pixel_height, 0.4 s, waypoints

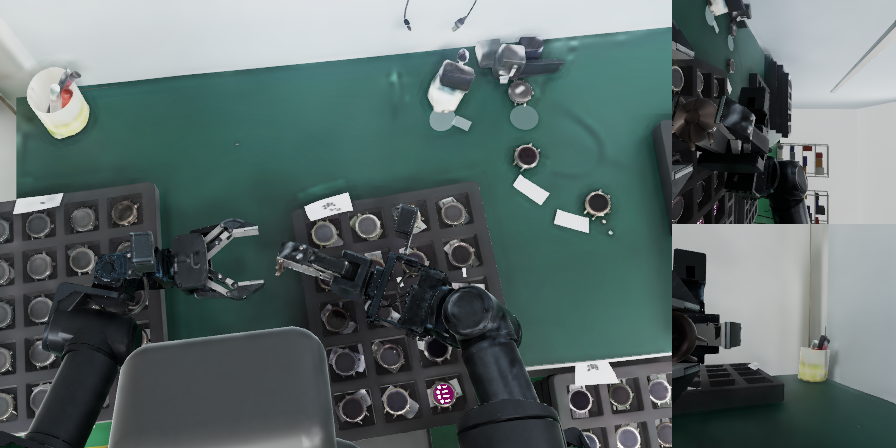R -68 1119 263, -94 3 34, 3 100 0, 39. L -113 1119 260, 99 0 13, 13 0 -99, 75. Camera 1245, 0 96 27, 100 0 0

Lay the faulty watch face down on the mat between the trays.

R283253126500500502489 L269256127500499500499
